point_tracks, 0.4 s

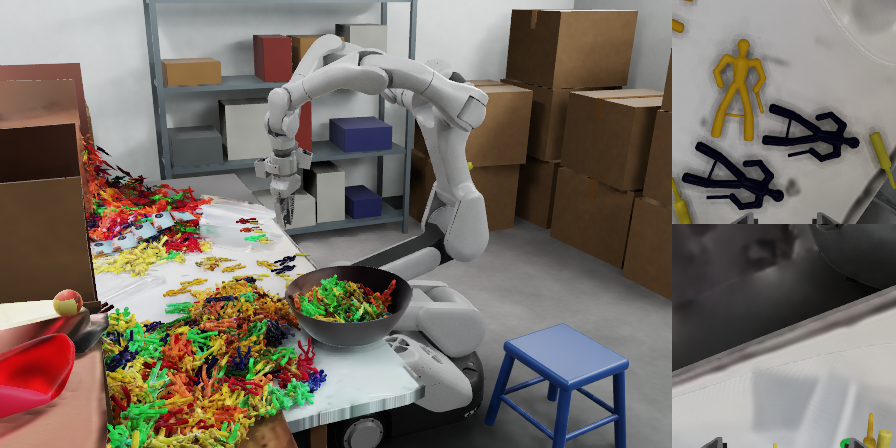R -197 -75 2222, -12 88 45, -2 46 -89, 50. L -157 -5 1969, 0 85 53, 50 -46 74, 23. Camera 833, 0 -94 -34
0: (283.1, 171.8, 2.168)
1: (281.4, 198.8, 2.254)
2: (279.5, 207.2, 2.191)
10: (284.2, 188.9, 1.906)
11: (289.8, 219.4, 1.985)
12: (282.2, 225.6, 1.954)

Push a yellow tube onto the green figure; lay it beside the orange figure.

done
